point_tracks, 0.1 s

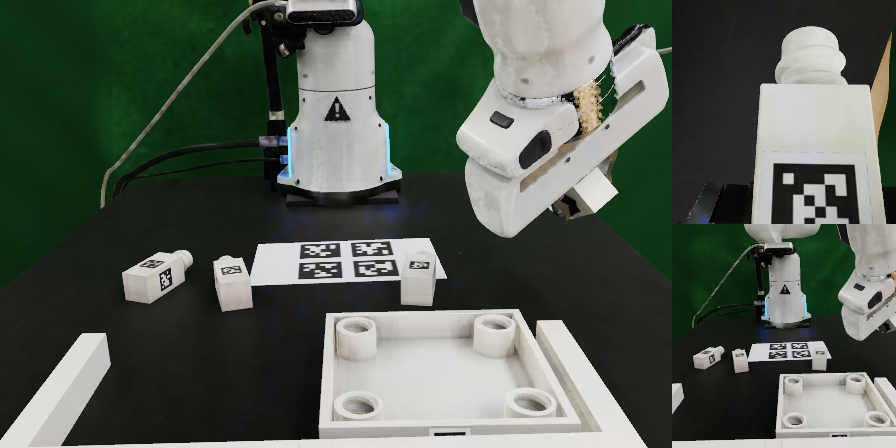R 228 -31 631, 39 62 68, 77 -62 13, 30. Camera 283, -3 -95 -31
0: (559.8, 93.7, 0.550)
1: (561.6, 207.2, 0.628)
2: (600.4, 174.1, 0.634)

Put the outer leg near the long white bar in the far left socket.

0: (550.0, 90.6, 0.513)
1: (570.8, 203.2, 0.590)
2: (582.8, 186.6, 0.596)
